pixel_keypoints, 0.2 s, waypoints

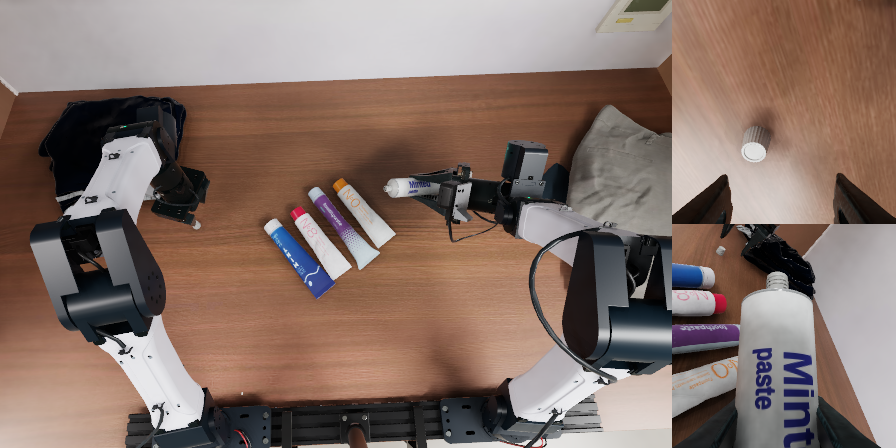R 147 -69 737, -95 -17 27, 8 -95 -31, 30. L -290 -27 818, 1 39 92, 27 -89 37, 50. Camera 796, -1 -36 -93

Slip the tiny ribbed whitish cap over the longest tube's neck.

R647458500578458497580430503 L334442493364463493351503496
